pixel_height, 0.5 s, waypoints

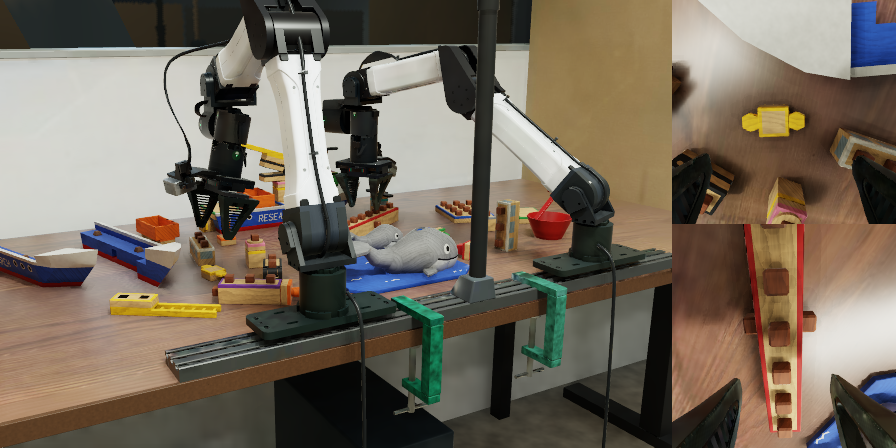R 58 312 1435, 1 100 -1, 85 -1 -53, 55. L -206 290 1154, -19 97 -13, -63 -2 78, 90. Camera 379, 0 24 97, 100 0 0

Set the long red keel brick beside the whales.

R365204064500500500501 L218243060496497500499
